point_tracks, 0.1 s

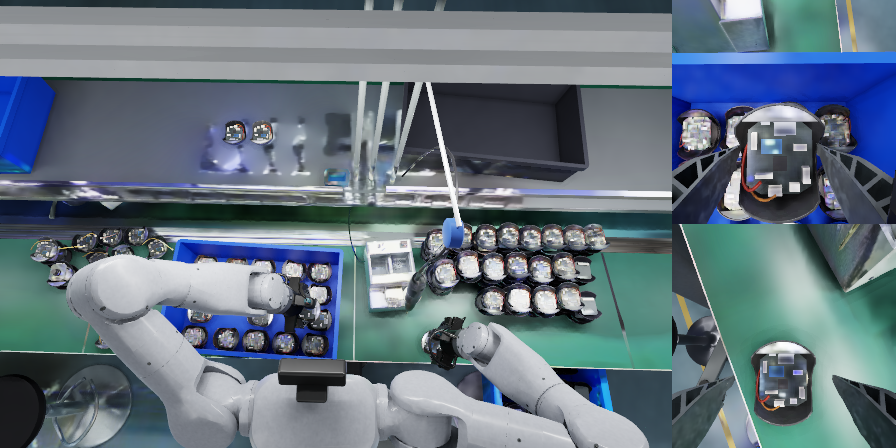R 290 342 1138, -24 24 94, 38 -87 32, 79. L -85 239 1097, 37 34 87, -6 94 -34, 64. Camera 1254, -1 -35 -94
0: (458.0, 344.0, 1.025)
1: (430.8, 358.7, 1.122)
2: (441.1, 325.7, 1.153)
10: (285.0, 302.5, 0.993)
11: (304.3, 324.9, 1.083)
12: (307.0, 294.4, 1.111)

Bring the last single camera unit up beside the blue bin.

0: (458.0, 344.0, 1.025)
1: (430.7, 358.9, 1.122)
2: (441.1, 325.6, 1.153)
10: (277.7, 305.2, 1.018)
11: (297.5, 324.5, 1.109)
12: (299.7, 299.6, 1.133)
